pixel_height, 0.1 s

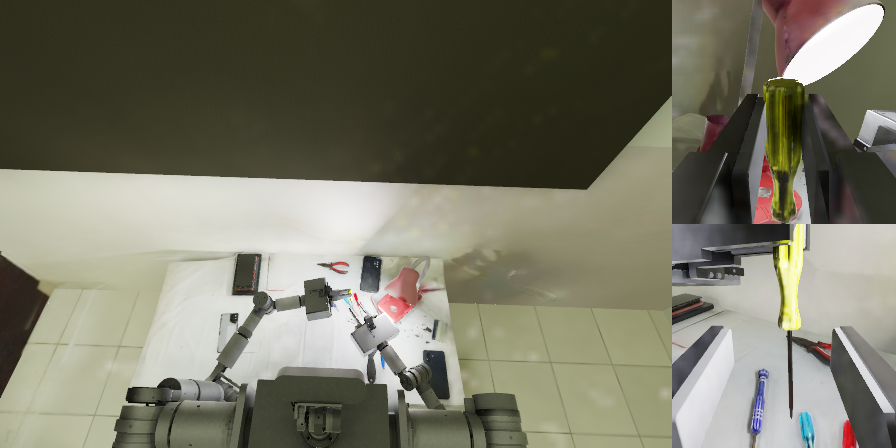R 96 1281 507, -53 6 85, 85 1 53, 36. L 65 1245 551, 98 -11 14, 11 -24 -96, 12. Camera 1435, 1 82 57, 100 -2 0

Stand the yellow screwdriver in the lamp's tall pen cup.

R355305156500500500499 L348293190500500500488
